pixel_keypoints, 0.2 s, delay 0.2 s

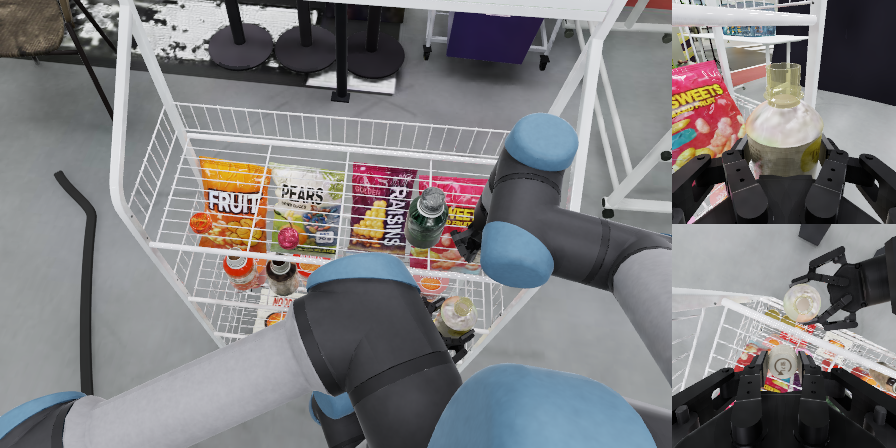R 239 43 824, 1 48 88, -96 26 -13, 30. L 223 178 936, 80 -32 51, 55 73 -40, 62. Camera 1071, -1 -47 -88

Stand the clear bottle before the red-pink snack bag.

R661487542648537534637540540 L577671539627644546613617528
